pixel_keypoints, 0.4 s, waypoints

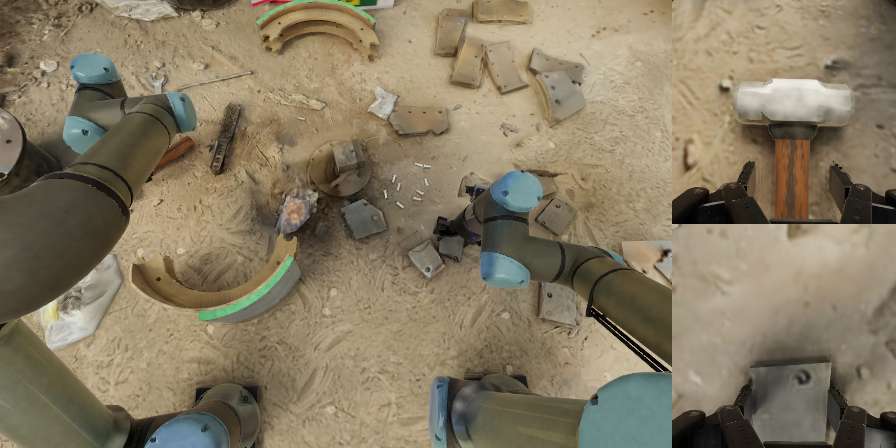R 306 41 841, -1 31 95, 96 26 -7, 63. L -535 -145 876, -23 49 84, -67 -71 23, 64. Camera 817, 1 -31 -95

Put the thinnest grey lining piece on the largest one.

R635502489608519489625526492 L290373490294400494315440488
